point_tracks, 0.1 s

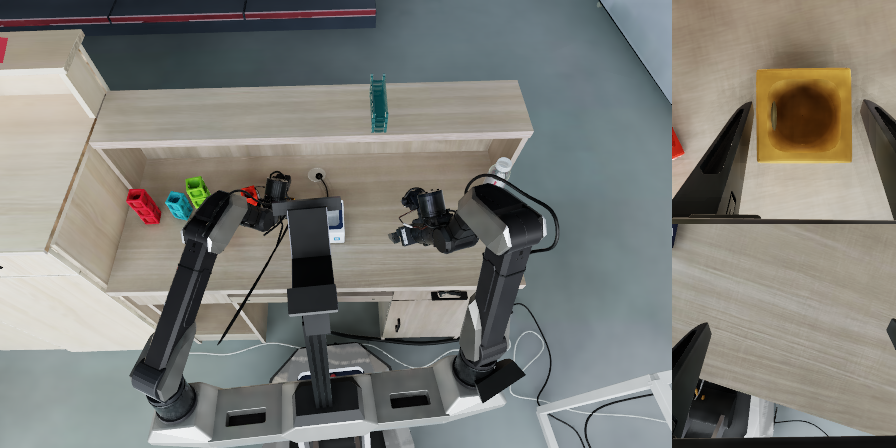R 196 15 1102, -21 -4 98, 95 -26 19, 106. L -150 -55 1284, 15 -17 97, 98 17 -13, 61. Camera 1108, -2 -50 -87
0: (429.0, 232.6, 0.985)
1: (387.8, 236.0, 1.090)
2: (430.9, 223.7, 1.114)
10: (276.3, 211.9, 1.167)
11: (300.4, 208.5, 1.279)
12: (275.2, 204.3, 1.289)

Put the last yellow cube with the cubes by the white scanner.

10: (276.2, 211.9, 1.169)
11: (295.2, 207.7, 1.283)
12: (279.9, 205.1, 1.289)
